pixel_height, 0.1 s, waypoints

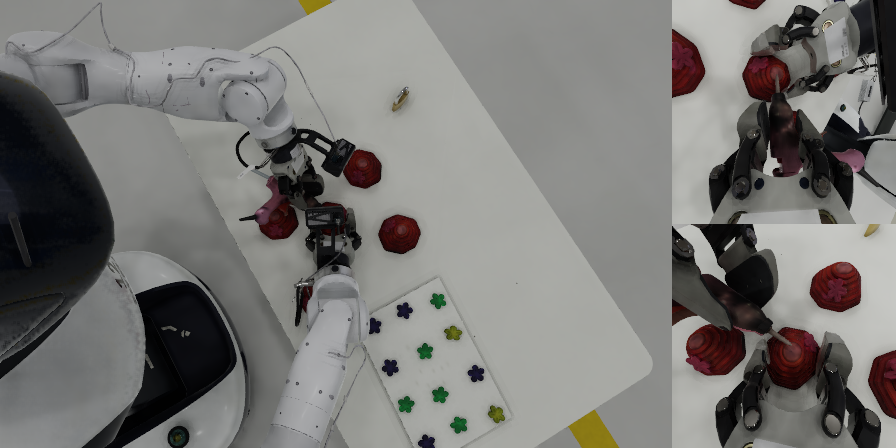R -7 1082 233, -4 50 86, 100 0 5, 63. L -55 1036 257, 33 75 -57, -36 -46 -81, 37. Camera 1107, 0 98 20, 100 0 0

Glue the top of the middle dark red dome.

R333217025501501500492 L307200069500499501477
